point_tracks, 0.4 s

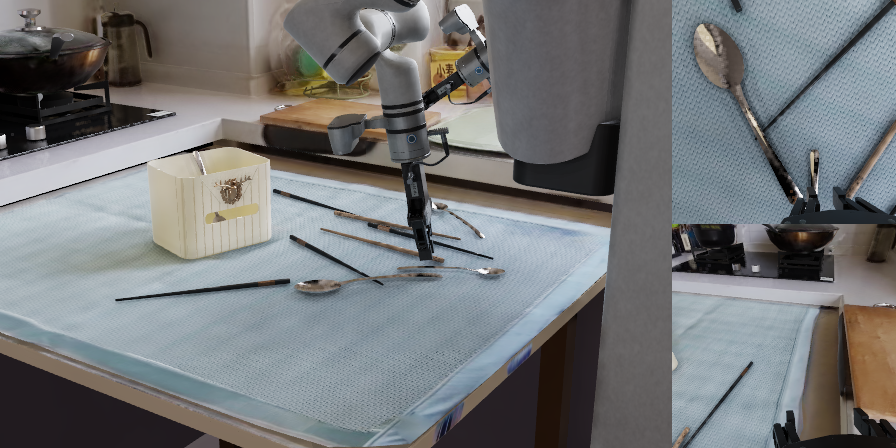R 125 -200 1765, -76 49 44, 32 -31 90, 63. L 131 36 1387, 18 94 29, 19 -32 93, 20. Camera 511, -1 -95 -32
0: (455.9, 80.2, 1.712)
1: (397.5, 120.8, 1.728)
2: (409.1, 111.6, 1.802)
10: (413.1, 169.6, 1.353)
11: (427.3, 243.9, 1.406)
12: (424.5, 253.3, 1.369)

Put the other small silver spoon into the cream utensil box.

10: (409.2, 177.3, 1.354)
11: (423.3, 251.3, 1.407)
12: (420.4, 261.0, 1.370)
